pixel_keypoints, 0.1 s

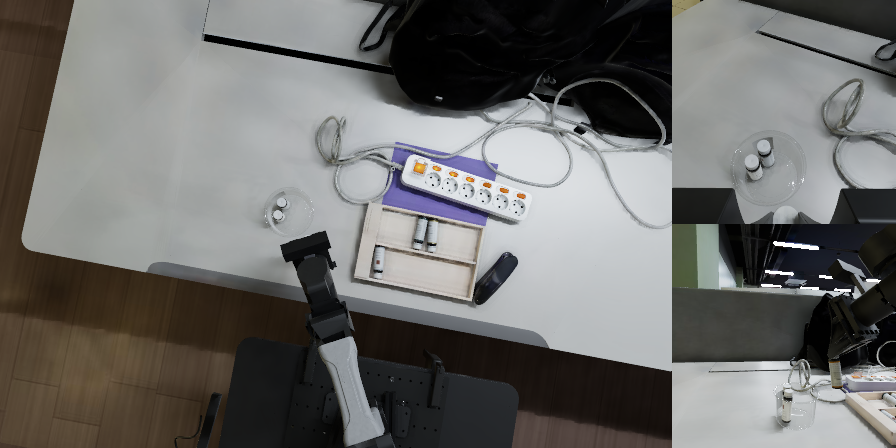R -59 40 1321, -25 -74 63, 95 -31 1, 18. Camera 1508, -1 -7 -100

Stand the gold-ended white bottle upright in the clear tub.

R485594501465531501479525501
